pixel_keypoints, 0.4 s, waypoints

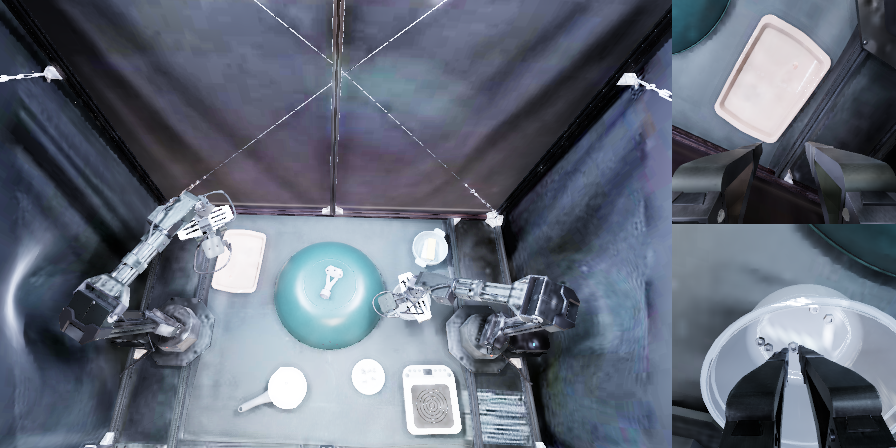R 237 263 1222, -2 47 88, -31 -84 44, 6. L -359 33 1121, -2 42 91, -89 41 -21, 35. Camera 1236, 2 -44 -90

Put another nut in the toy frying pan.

R577601418569622428567615425 L367490500369524499389510501
